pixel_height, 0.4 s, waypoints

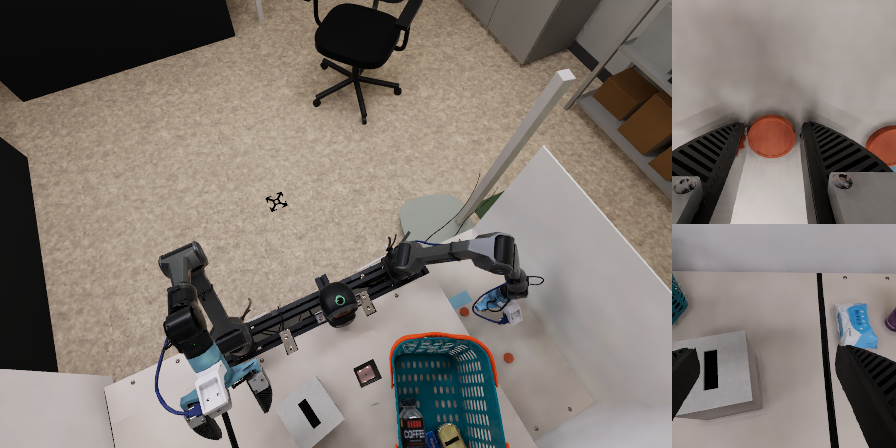R -198 861 -53, 37 62 -69, -89 1 -46, 93. L 550 1339 292, -3 100 0, -90 -3 -43, 36. Camera 1352, 0 91 42, 100 0 0

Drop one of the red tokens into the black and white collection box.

R241419491 L486303012500500499484
